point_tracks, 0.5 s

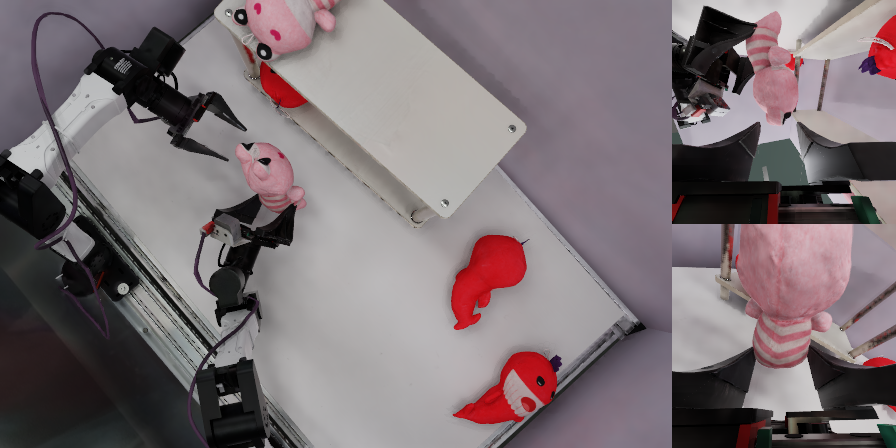R -124 -46 1087, 37 -93 -1, 81 33 -48, 78. L -193 -150 973, 73 47 49, 49 -86 10, 60. Camera 1191, 0 -6 -100
0: (253.5, 256.0, 1.088)
1: (257.3, 193.9, 1.111)
2: (293.6, 208.7, 1.063)
10: (171.5, 102.8, 0.914)
11: (241.0, 122.8, 0.976)
12: (218.6, 160.0, 0.969)

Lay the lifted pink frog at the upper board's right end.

0: (253.6, 256.1, 1.088)
1: (264.5, 196.9, 1.101)
2: (285.9, 205.5, 1.073)
10: (181.7, 110.9, 0.919)
11: (250.6, 129.8, 0.980)
12: (228.3, 167.5, 0.972)
